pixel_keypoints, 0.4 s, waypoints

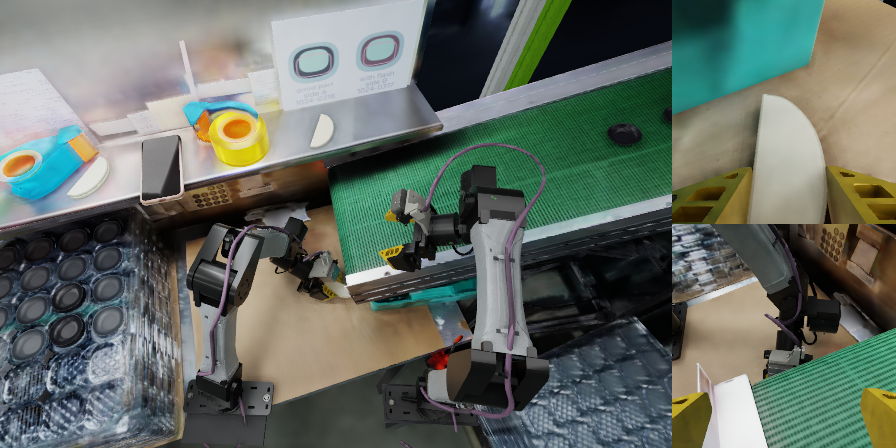R 101 22 701, -85 11 52, 21 -83 51, 78. L -1 170 969, 81 52 27, -33 78 -53, 37. Camera 927, -2 -52 -85

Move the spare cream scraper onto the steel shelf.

R614508501548552499555484503 L462559495498603494504578489
